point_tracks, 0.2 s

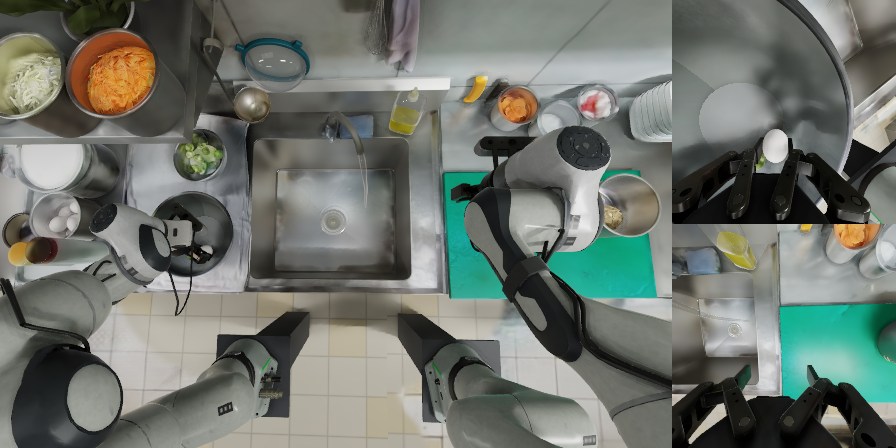R 339 -59 775, 4 12 99, 100 1 -4, 88. L -407 89 989, 22 30 93, 76 54 -35, 41. Camera 1018, -5 -12 -99
0: (499.3, 187.9, 0.656)
1: (453.6, 199.3, 0.778)
2: (498.9, 199.5, 0.773)
10: (177.5, 243.3, 0.877)
11: (210.1, 258.4, 0.978)
12: (197.8, 247.1, 0.999)

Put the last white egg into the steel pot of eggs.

0: (499.3, 187.8, 0.656)
1: (453.6, 199.3, 0.778)
2: (498.9, 199.5, 0.773)
10: (173.2, 243.0, 0.862)
11: (204.8, 256.7, 0.966)
12: (196.5, 249.0, 0.980)
